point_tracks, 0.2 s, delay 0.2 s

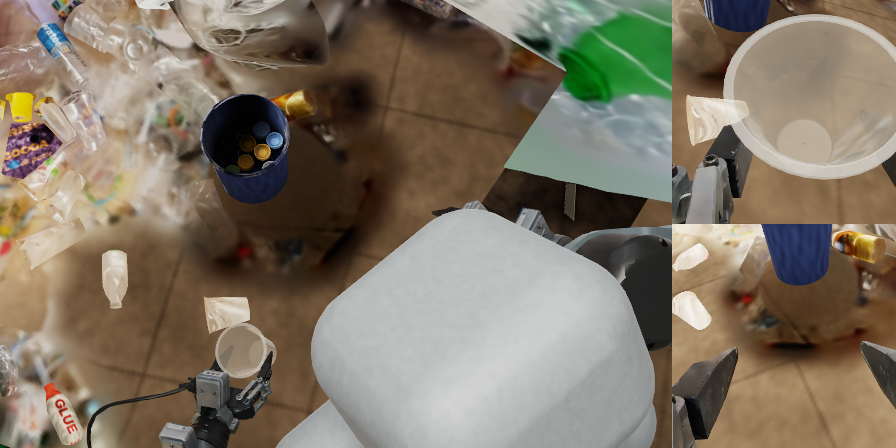R 136 15 1305, -70 -16 70, 53 -76 36, 80. L -134 203 1311, 29 -62 72, 95 9 -31, 66. Camera 1484, 0 -31 -95
0: (486.6, 247.0, 1.222)
1: (407.0, 258.2, 1.287)
2: (438.7, 209.1, 1.323)
10: (220.4, 413.6, 1.224)
11: (275.7, 356.9, 1.298)
12: (225.3, 349.6, 1.324)

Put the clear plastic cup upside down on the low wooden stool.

0: (463.0, 248.6, 1.175)
1: (374.8, 250.9, 1.220)
2: (413.8, 219.6, 1.283)
10: (223.5, 395.0, 1.235)
11: (274.3, 326.2, 1.275)
12: (233.5, 325.6, 1.322)
